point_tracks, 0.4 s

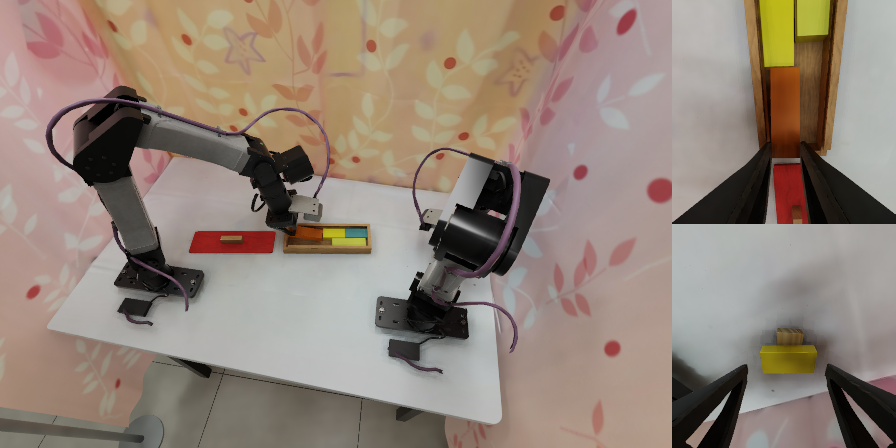R 285 66 775, 0 60 80, 58 -65 49, 79. L -115 9 818, 20 61 77, -3 79 -61, 28. Camera 707, 0 -60 -80
0: (466.8, 221.0, 0.679)
1: (442.4, 264.6, 0.750)
2: (458.1, 237.1, 0.799)
10: (276.4, 196.6, 0.726)
11: (291.1, 234.8, 0.803)
12: (293.2, 220.4, 0.833)

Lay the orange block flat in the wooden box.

0: (466.1, 223.4, 0.688)
1: (441.8, 266.6, 0.759)
2: (457.6, 238.5, 0.809)
10: (279.0, 195.9, 0.729)
11: (293.5, 232.0, 0.811)
12: (295.0, 220.6, 0.834)
